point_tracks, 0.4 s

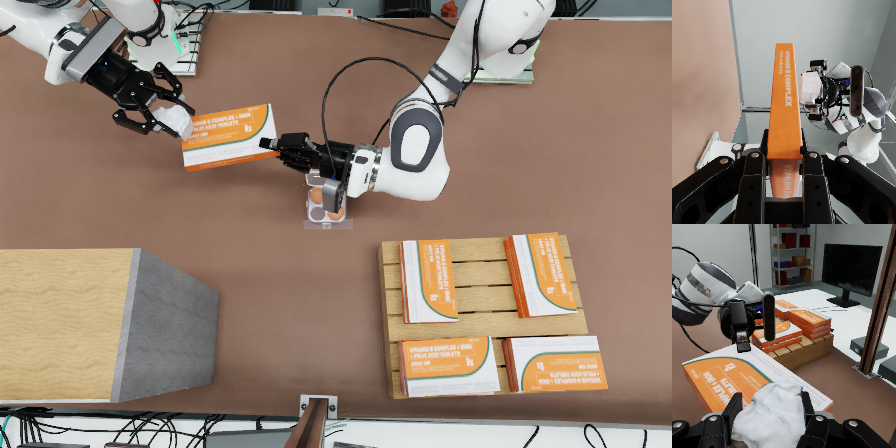R -292 -193 761, 81 55 21, -50 83 -26, 52. L -137 -154 803, -98 -21 5, 1 -29 -96, 25. Camera 1040, 0 -32 -95
0: (123.3, 82.1, 0.737)
1: (192.9, 107.3, 0.771)
2: (170.0, 136.5, 0.752)
10: (325.9, 158.9, 0.797)
11: (265.4, 141.0, 0.781)
12: (268.9, 151.8, 0.825)

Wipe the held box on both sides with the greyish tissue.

0: (134.5, 89.2, 0.753)
1: (195.5, 121.8, 0.779)
2: (185.4, 134.3, 0.770)
10: (322.0, 155.0, 0.784)
11: (262.1, 138.6, 0.783)
12: (263.8, 143.8, 0.802)
